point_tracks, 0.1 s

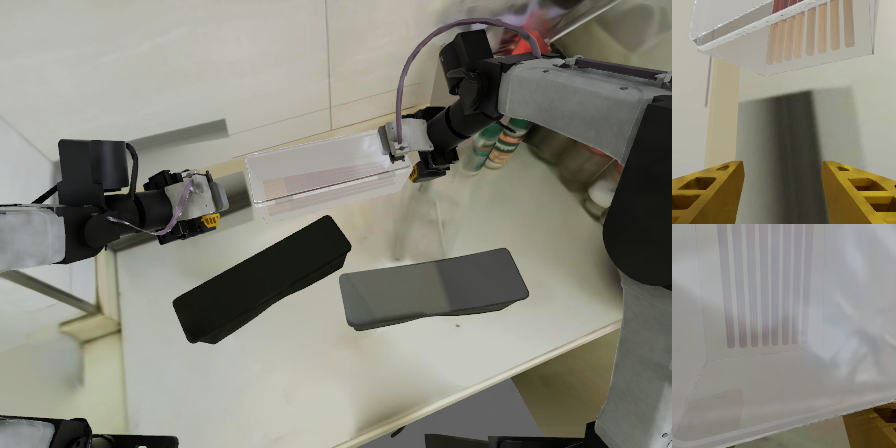R 133 -125 645, -41 22 88, -23 -96 13, 57. L -220 -38 600, 47 -17 87, 29 96 3, 46. Camera 546, -1 -49 -87
0: (454.1, 125.5, 0.539)
1: (413.5, 176.0, 0.640)
2: (402.6, 136.7, 0.650)
10: (141.0, 212.0, 0.496)
11: (213.5, 220.3, 0.601)
12: (201.8, 183.6, 0.599)

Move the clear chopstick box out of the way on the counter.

0: (444.8, 129.8, 0.547)
1: (396.2, 179.6, 0.635)
2: (385.2, 140.6, 0.645)
10: (143.1, 209.1, 0.495)
11: (215.2, 218.2, 0.600)
12: (203.8, 181.8, 0.598)
